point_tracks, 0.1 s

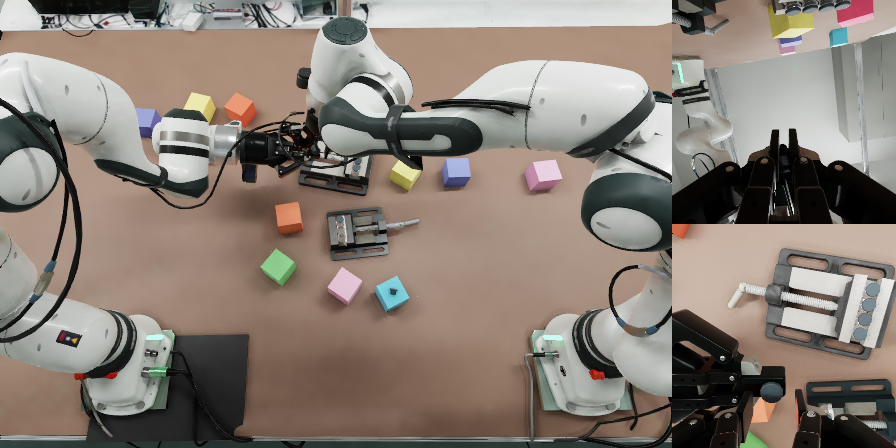R -43 -165 948, -16 38 91, 99 5 16, 38. L -50 -167 975, 99 6 15, 3 -98 20, 10. Camera 1035, -1 -36 -93
0: (324.4, 121.0, 0.838)
1: (304.6, 151.5, 0.943)
2: (329.7, 153.5, 0.952)
10: (263.6, 148.9, 0.956)
11: (315.1, 147.4, 0.978)
12: (314.6, 159.5, 0.972)

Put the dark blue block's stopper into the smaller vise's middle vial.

0: (323.5, 120.5, 0.840)
1: (303.9, 150.0, 0.946)
2: (329.0, 151.9, 0.955)
10: (263.6, 149.0, 0.956)
11: (315.1, 147.6, 0.977)
12: (314.6, 159.5, 0.972)
